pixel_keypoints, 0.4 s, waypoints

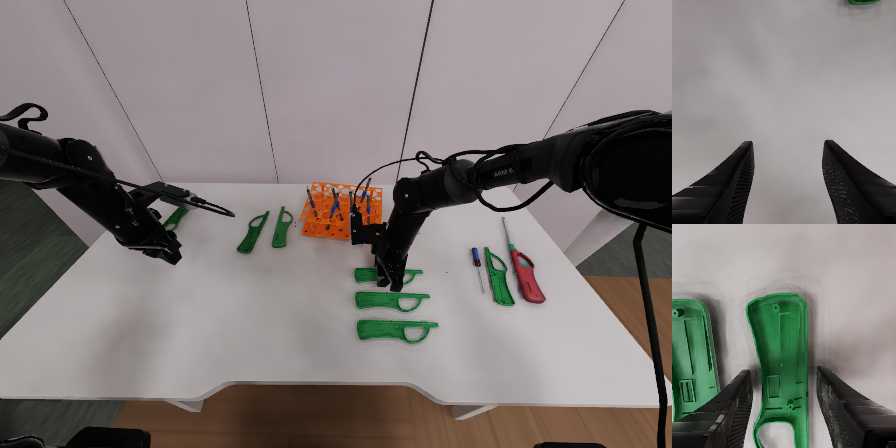R 101 109 550, -14 71 69, 3 -70 72, 44. L -341 59 489, 5 63 78, 92 28 -28, 44. Camera 479, 1 -71 -70

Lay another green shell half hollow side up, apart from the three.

R565496438549577441545536454 L294451658345509643320500633
